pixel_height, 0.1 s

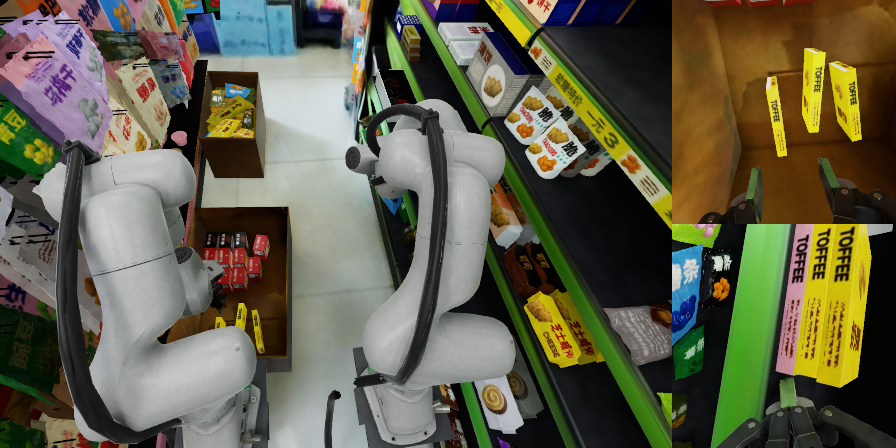R 323 899 859, 67 57 47, 46 -82 34, 0. L -358 1120 357, 1 99 -11, 99 0 13, 56. Camera 1383, 5 84 55, 100 -6 0

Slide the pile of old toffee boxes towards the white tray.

R404165484500500500501 L212315228501501501499
